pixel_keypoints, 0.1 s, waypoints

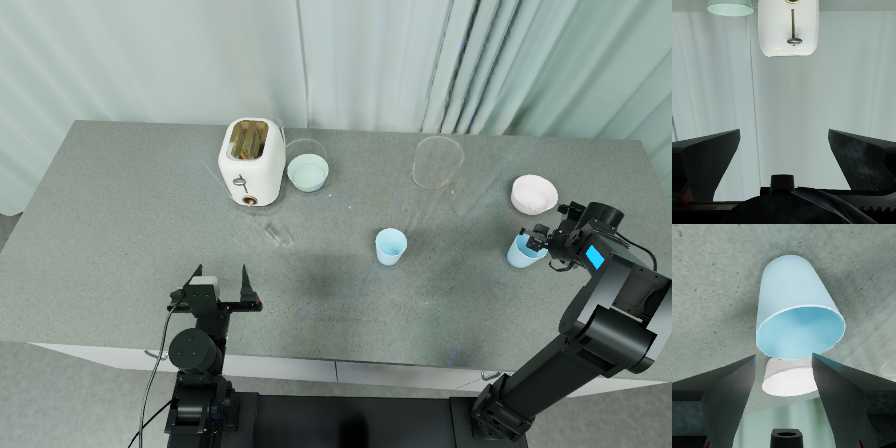R 500 52 885, 13 1 99, -90 -42 12, 42. L -224 92 727, -1 -82 57, -100 1 -1, 83. Camera 923, -2 -49 -87

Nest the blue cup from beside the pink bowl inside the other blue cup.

R734536500723542499696523500
